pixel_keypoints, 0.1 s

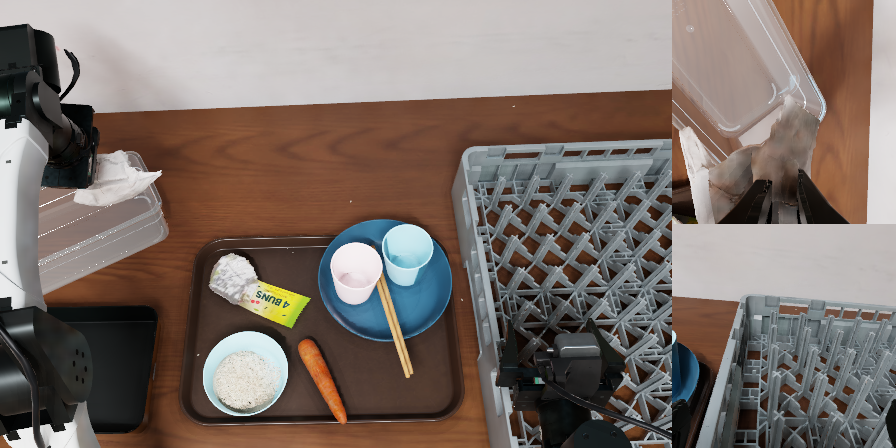R 263 131 737, 5 -81 59, 99 -4 -13, 90. L -342 -89 808, -13 10 99, 5 -99 11, 10. Camera 879, -2 -50 -87

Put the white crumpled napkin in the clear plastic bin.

R729805500 L202360501234379501232406502
